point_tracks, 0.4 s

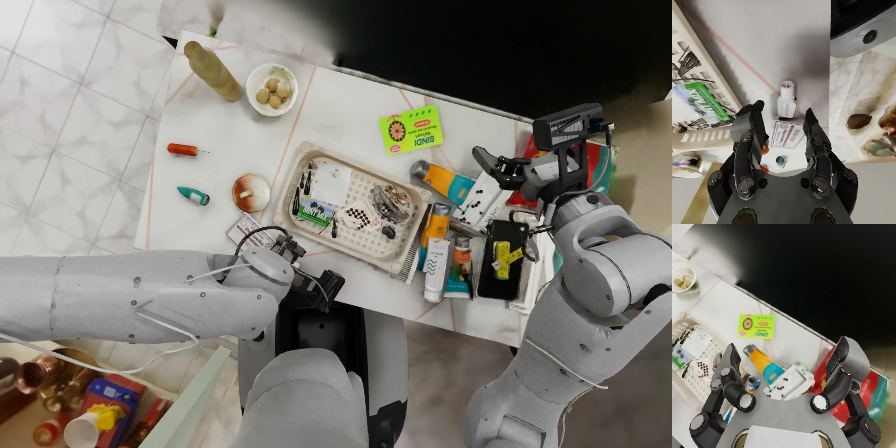R 274 -139 522, -26 -81 53, 95 -31 -1, 121. L -108 71 681, 1 -7 100, -52 85 6, 50. Camera 705, 0 7 -100
0: (559.4, 193.2, 0.459)
1: (469.2, 148.8, 0.523)
2: (555.5, 120.5, 0.522)
10: (270.9, 271.3, 0.561)
11: (274.0, 273.4, 0.683)
12: (291.5, 244.5, 0.679)

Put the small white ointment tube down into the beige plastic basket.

10: (272.6, 270.1, 0.573)
11: (275.3, 272.5, 0.694)
12: (292.7, 243.9, 0.690)
